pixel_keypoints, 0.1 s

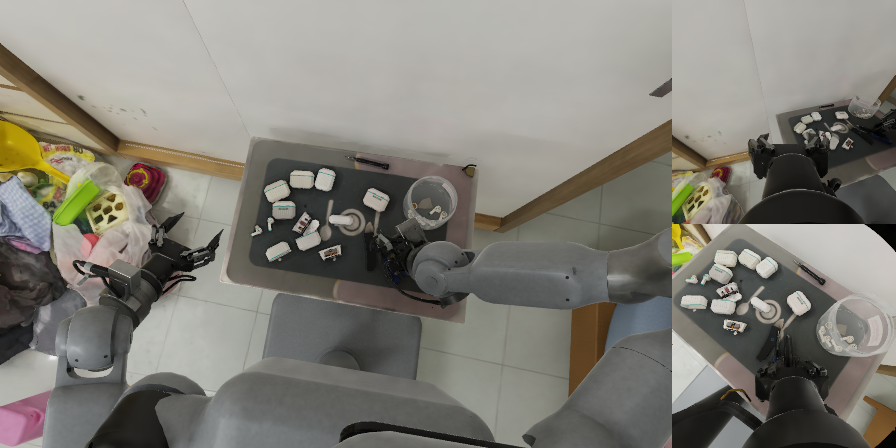R 144 74 1019, -13 -1 99, 86 -49 11, 22. L -275 -2 854, 31 -59 74, 92 39 -8, 88. Camera 1023, 0 -21 -98

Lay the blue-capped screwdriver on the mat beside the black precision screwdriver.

R574551500554547501562542499
